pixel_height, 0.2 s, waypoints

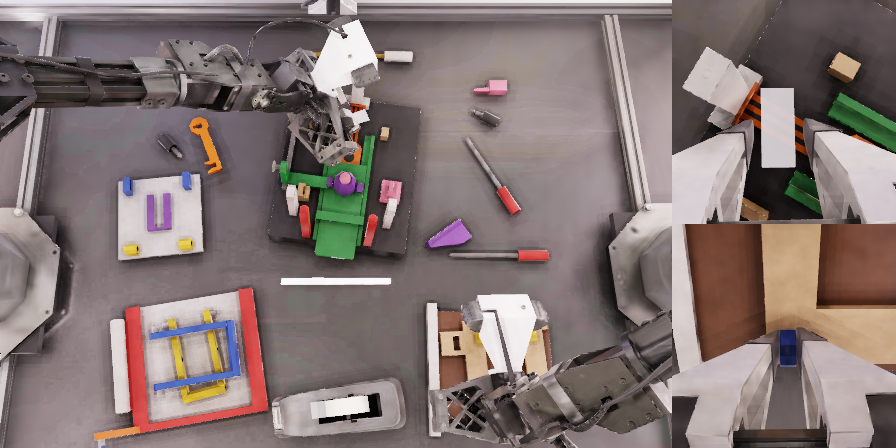R 192 768 -2, -3 100 0, 100 3 5, 8. L 28 755 389, 53 82 22, 38 0 -93, 27. Camera 798, 1 96 30, 100 -1 0

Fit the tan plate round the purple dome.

R489411059500499500492 L338115072500501501499
